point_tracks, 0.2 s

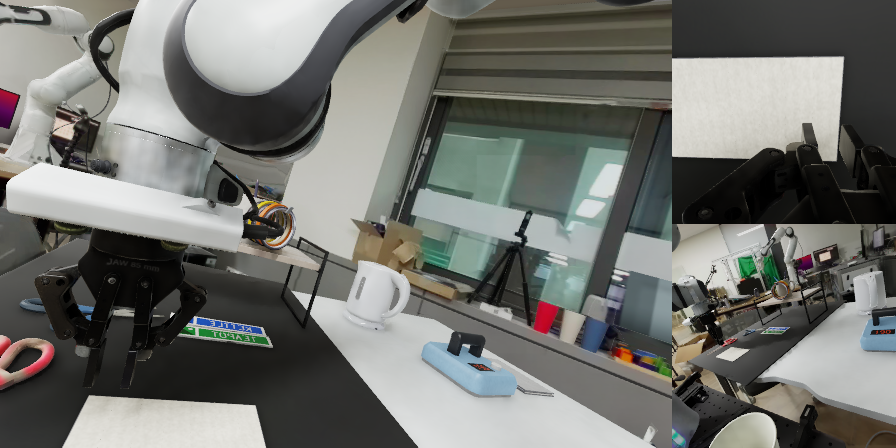R -207 135 306, -24 97 4, -91 -21 -36, 25. Camera 264, 30 -95 0
0: (139.7, 244.8, 0.302)
1: (139.1, 371.5, 0.315)
2: (82.9, 369.2, 0.298)

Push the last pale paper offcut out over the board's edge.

0: (114.1, 252.7, 0.295)
1: (114.2, 382.0, 0.307)
2: (54.0, 381.0, 0.289)
